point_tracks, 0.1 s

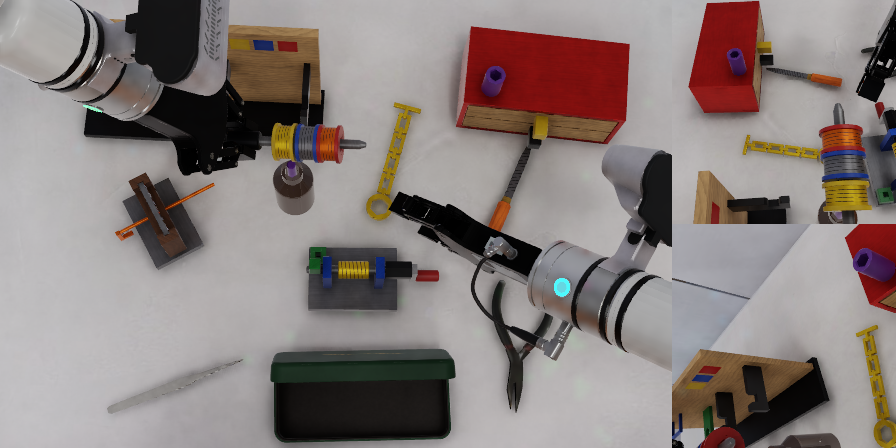R 74 -4 841, -64 -31 70, 57 42 71, 41. L -80 -71 817, 46 20 87, -8 98 -19, 16. Camera 916, 0 -26 -96
0: (530.5, 266.4, 0.757)
1: (403.4, 204.0, 0.819)
2: (439.3, 233.6, 0.862)
10: (152.1, 93.3, 0.713)
11: (238.7, 159.6, 0.814)
12: (243.0, 118.5, 0.820)

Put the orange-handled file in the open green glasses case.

0: (543.0, 243.0, 0.750)
1: (428.1, 181.6, 0.828)
2: (472.5, 209.2, 0.864)
10: (142.2, 84.7, 0.709)
11: (228.7, 139.8, 0.813)
12: (231.0, 116.7, 0.817)
